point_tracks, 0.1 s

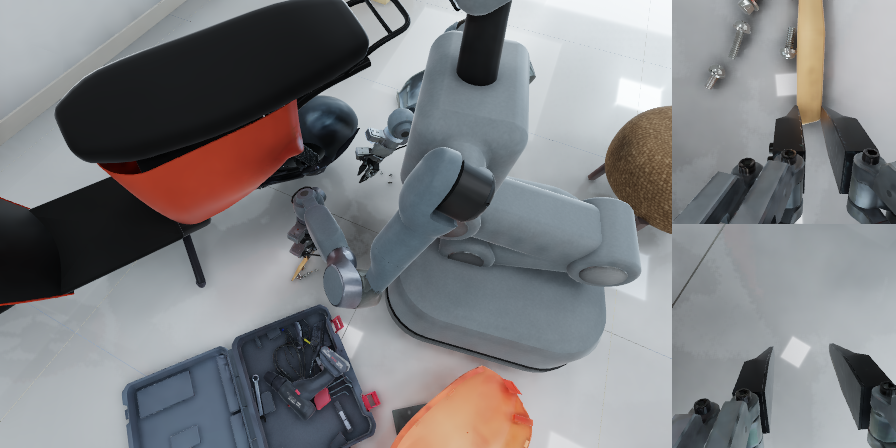R 94 -182 1438, -42 51 75, -14 -86 50, 37. L -108 121 1355, -8 61 79, -86 -44 25, 14. Camera 1244, 1 -51 -86
0: (375.4, 157.6, 1.348)
1: (361.4, 183.3, 1.424)
2: (358.9, 171.7, 1.452)
10: (307.2, 238.3, 1.260)
11: (302.7, 254.9, 1.359)
12: (310.5, 259.2, 1.350)

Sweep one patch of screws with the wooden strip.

0: (373.8, 158.6, 1.343)
1: (361.0, 184.5, 1.421)
2: (358.3, 173.1, 1.449)
10: (314.8, 242.0, 1.253)
11: (311.3, 259.1, 1.351)
12: (316.0, 261.7, 1.346)
